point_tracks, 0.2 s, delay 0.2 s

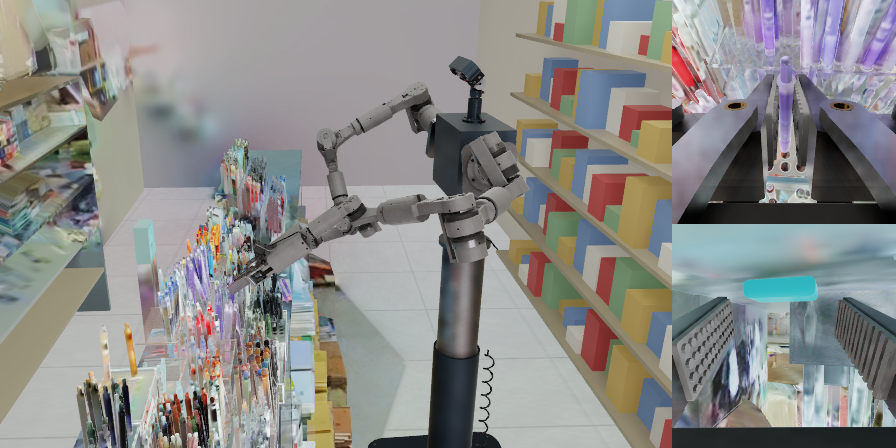R -239 102 2304, -90 27 34, -25 33 -91, 60. L -230 140 1471, -81 57 11, -12 -35 93, 8. Camera 912, 0 -94 -34
0: (298.7, 243.8, 2.263)
1: (273.0, 248.5, 2.341)
2: (265.4, 256.8, 2.268)
10: (277.5, 255.8, 1.457)
11: (235.4, 282.8, 1.484)
12: (235.1, 288.1, 1.458)

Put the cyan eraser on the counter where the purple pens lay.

0: (296.7, 244.8, 2.266)
1: (271.1, 249.3, 2.344)
2: (263.3, 257.5, 2.272)
10: (277.6, 259.8, 1.461)
11: (235.7, 287.3, 1.485)
12: (235.4, 291.4, 1.465)
